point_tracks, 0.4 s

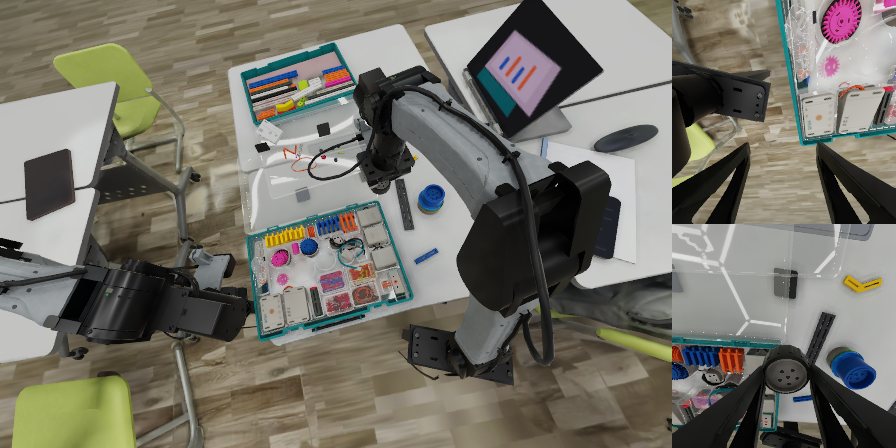R 104 -104 568, 7 30 95, 94 -35 5, 47. L -217 176 498, 8 36 93, 99 -10 -5, 70. Camera 618, -10 -36 -93
0: (387.7, 149.0, 0.453)
1: (367.4, 184.4, 0.566)
2: (394.0, 174.8, 0.569)
10: (192.9, 307.3, 0.387)
11: (251.1, 308.2, 0.496)
12: (208.6, 311.6, 0.500)

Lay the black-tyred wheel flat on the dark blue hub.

0: (429.6, 144.2, 0.420)
1: (408.1, 176.1, 0.536)
2: (418.1, 173.9, 0.536)
10: (192.9, 307.3, 0.386)
11: (251.0, 308.1, 0.496)
12: (208.8, 311.6, 0.500)
